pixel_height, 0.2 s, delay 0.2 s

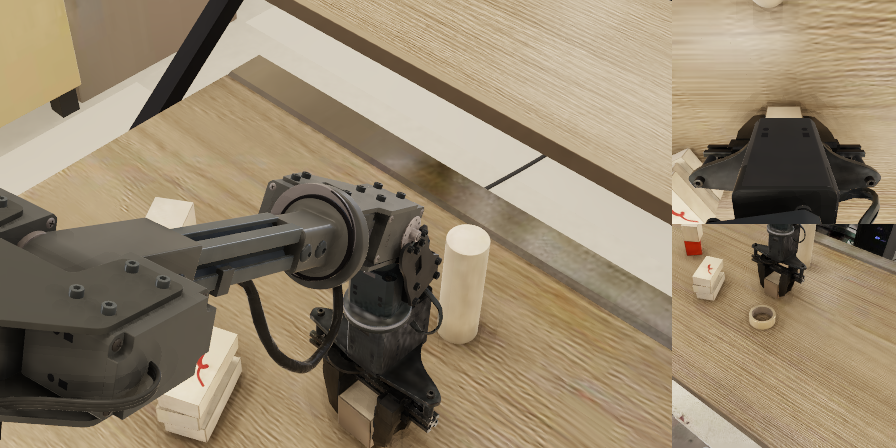R 21 557 396, -2 100 -3, 71 0 -70, 29. Camera 576, 0 70 71, 100 0 0

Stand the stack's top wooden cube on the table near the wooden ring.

R368408020500500500515
